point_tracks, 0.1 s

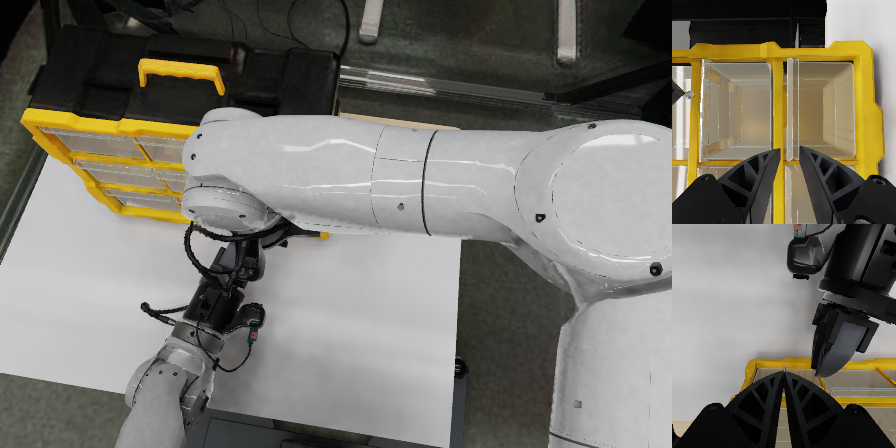R -90 15 712, 2 28 96, -99 -11 6, 1. L -136 16 796, 38 -86 35, 0 38 93, 27. Camera 844, 0 -38 -93
0: (257.6, 208.4, 0.596)
1: (279.3, 235.6, 0.711)
2: (265.0, 234.0, 0.712)
10: (215.1, 303.6, 0.753)
11: (252.4, 239.4, 0.817)
12: (247.8, 228.8, 0.774)

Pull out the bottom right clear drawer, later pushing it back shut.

0: (256.0, 207.4, 0.595)
1: (277.4, 234.7, 0.709)
2: (263.4, 233.1, 0.710)
10: (221.3, 304.4, 0.759)
11: (258.2, 240.8, 0.823)
12: (253.7, 230.0, 0.778)
